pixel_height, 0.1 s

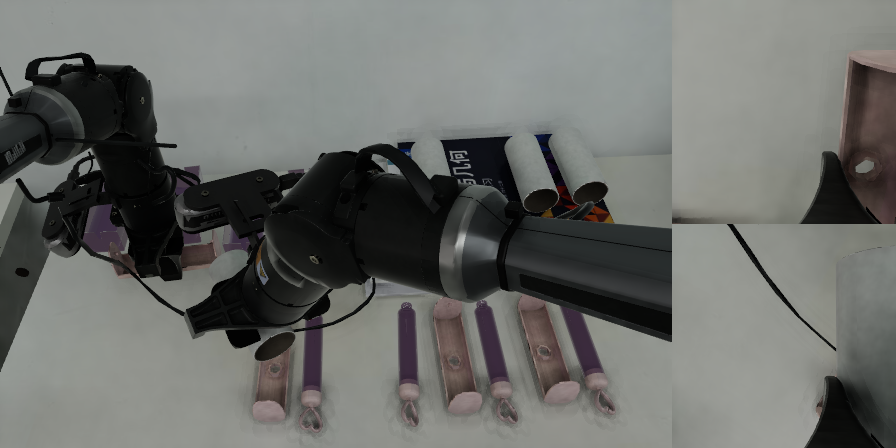R -90 434 287, -36 89 28, 84 18 51, 39. L -212 499 407, 0 100 0, -13 0 99, 32. Camera 565, -3 74 67, 100 4 0

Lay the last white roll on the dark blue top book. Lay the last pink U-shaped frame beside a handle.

R289277135503506498494 L170259066500500500494
